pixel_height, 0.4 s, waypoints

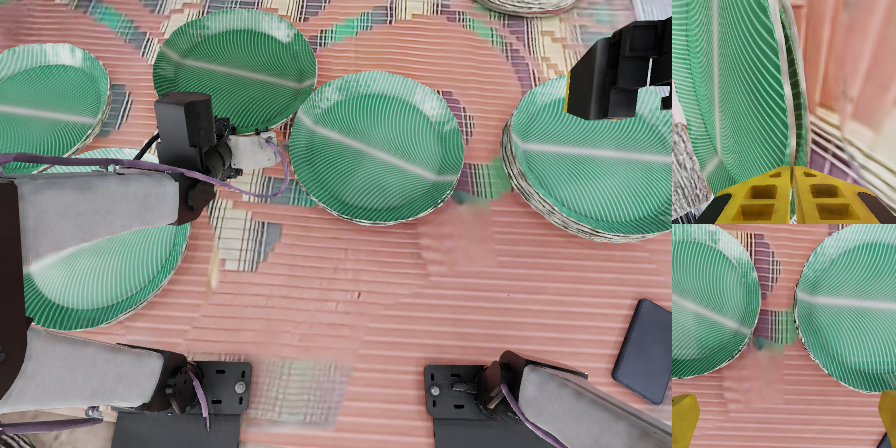R 273 250 217, 1 88 48, 100 -1 -1, 94. L -203 506 356, -3 63 78, 2 78 -63, 1. Camera 557, -2 94 35, 100 2 0

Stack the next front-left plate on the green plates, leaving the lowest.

R639094307500500500501 L226126097500504499499
